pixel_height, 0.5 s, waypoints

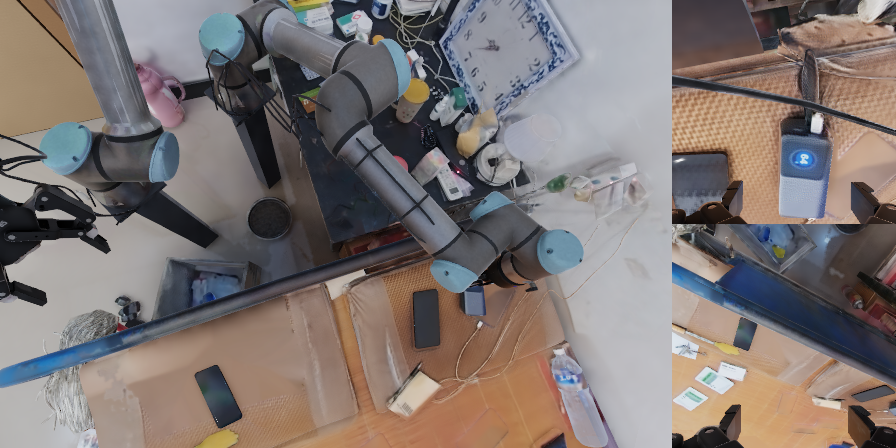R -308 427 38, 35 87 -35, 69 1 73, 87. L 462 812 56, 5 99 -13, 99 -3 13, 88. Camera 1041, 8 96 25, 100 -8 0

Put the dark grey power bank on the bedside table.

L477287171499504499500
